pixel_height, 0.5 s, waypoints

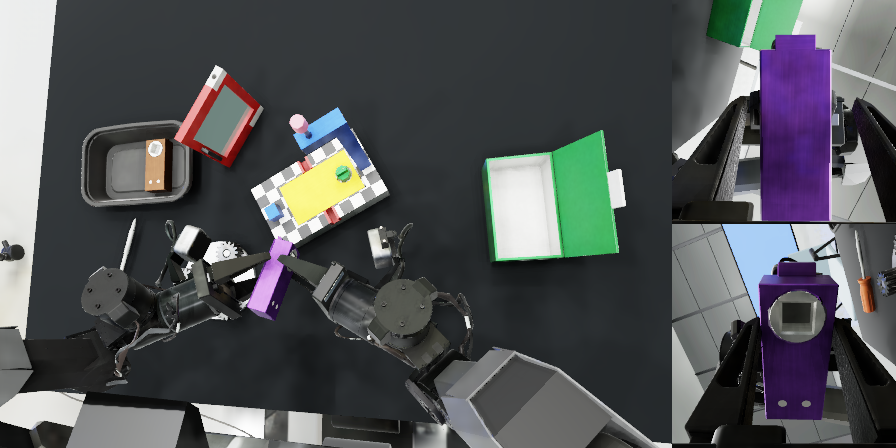R -187 550 10, -88 12 47, -4 94 -33, 40. L -212 545 7, 91 17 39, 4 -95 32, 61. Camera 730, -22 97 11, 98 22 0

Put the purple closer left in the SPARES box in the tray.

R290267181500500500460 L271270184500500500458
